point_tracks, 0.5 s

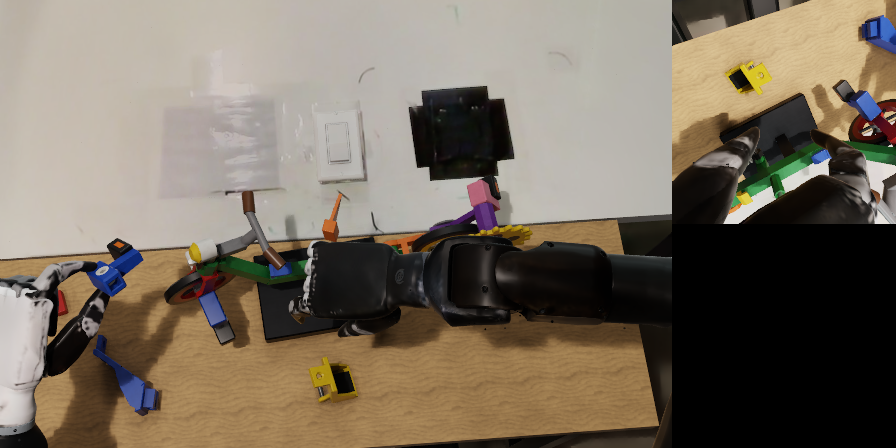R -14 112 913, -26 41 87, -94 -31 -13, 39, tips 15 84 171, 14 137 190, 6 91 124, -8 97 116, -31 110 118. L -242 55 851, 68 -57 46, -29 -79 -54, 21, tips -12 98 163, -12 144 169, -3 110 116, 11 112 111, 35 114 109. Camera 1118, 0 -35 -94
0: (352.8, 288.2, 0.809)
1: (348.2, 334.1, 0.917)
2: (297.3, 318.3, 0.910)
3: (0.015, 0.084, 0.171)
4: (0.014, 0.137, 0.190)
5: (0.006, 0.091, 0.124)
6: (-0.008, 0.097, 0.116)
7: (-0.031, 0.110, 0.118)
10: (-4.3, 353.2, 0.796)
11: (89.3, 262.6, 0.840)
12: (107.3, 293.0, 0.862)
13: (-0.012, 0.098, 0.163)
14: (-0.012, 0.144, 0.169)
15: (-0.003, 0.110, 0.116)
16: (0.011, 0.112, 0.111)
17: (0.035, 0.114, 0.109)

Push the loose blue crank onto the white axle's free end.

0: (307.1, 343.1, 0.823)
1: (318.7, 346.6, 0.946)
2: (259.0, 344.4, 0.933)
4: (0.014, 0.138, 0.190)
10: (-8.2, 353.7, 0.794)
11: (90.8, 271.3, 0.844)
12: (99.5, 286.2, 0.855)
